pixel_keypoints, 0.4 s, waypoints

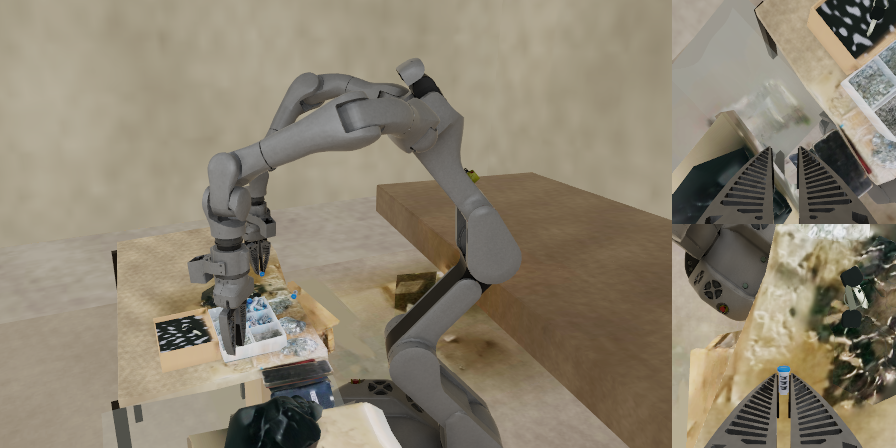R -260 155 2009, 0 94 34, -81 20 -55, 14. L -226 270 1326, 0 94 34, 32 -33 89, 32. Base. Camera 855, 0 -94 -34

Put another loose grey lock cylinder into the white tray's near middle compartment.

R422514497427562496421565499 L396607501406669503394688498 B500500500
